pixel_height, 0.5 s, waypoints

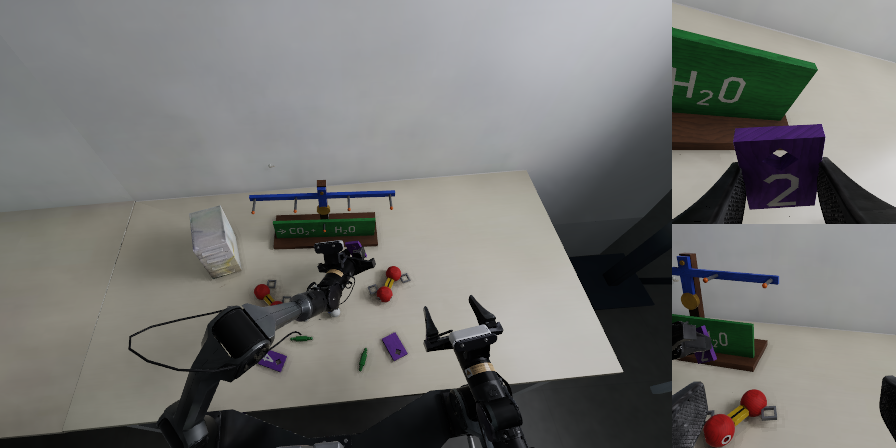R 231 769 293, -20 13 97, 98 -7 21, 100. L 27 882 501, 37 45 82, 88 -44 -16, 41. Camera 983, -2 83 56, 100 3 0

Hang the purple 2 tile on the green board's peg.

R450307214 L327248078522475545459
